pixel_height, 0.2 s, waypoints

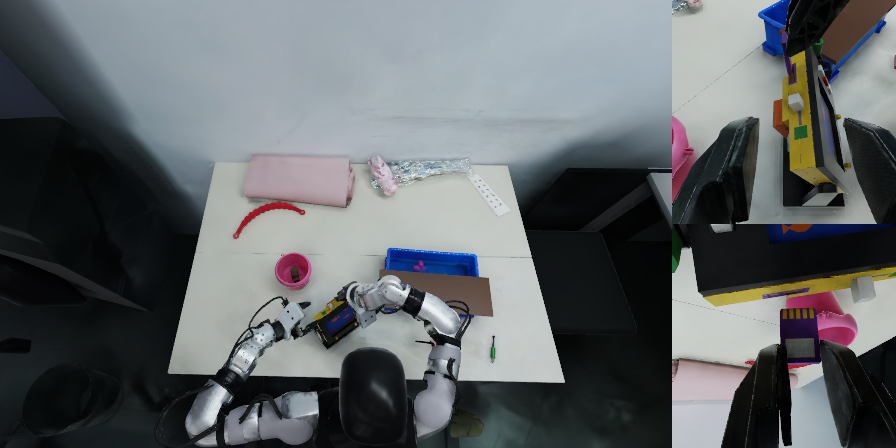R 10 956 285, -38 87 32, -82 -15 -55, 21. L -74 941 225, 74 43 52, 58 0 -82, 49. Camera 1146, -1 88 47, 100 1 0

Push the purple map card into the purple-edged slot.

R343293184498501498479 L313313206500500500501
